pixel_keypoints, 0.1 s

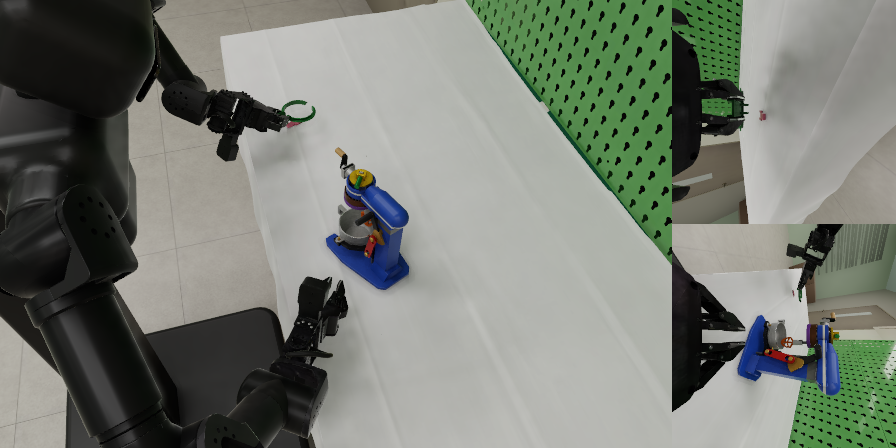R -5 131 1133, 31 -51 80, 94 26 -20, 15. L -149 -289 1471, 58 -9 81, -70 -56 44, 26. Camera 1050, 0 -61 -79

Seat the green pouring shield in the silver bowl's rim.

R478649500489589501507598500 L414338496443340493451350495
